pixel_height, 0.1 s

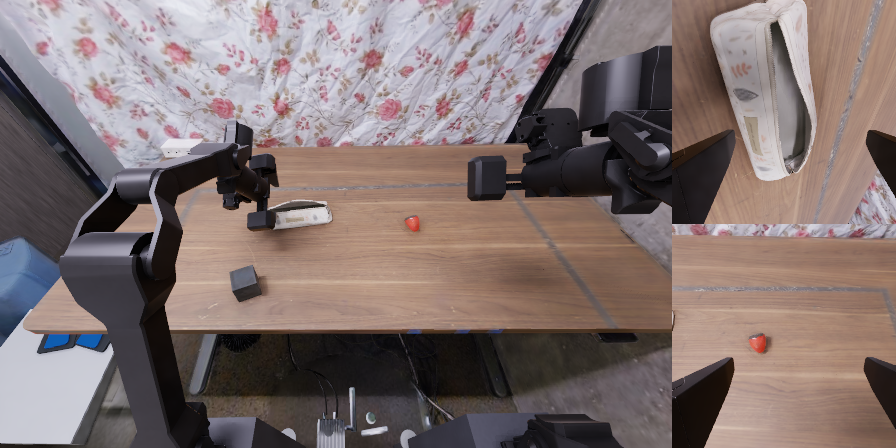R 282 274 355, -1 66 75, 100 -1 3, 86. L -166 453 516, 24 84 49, -4 -50 87, 85. Camera 545, -1 73 69, 100 1 0

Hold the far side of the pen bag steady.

L278202083496494494500
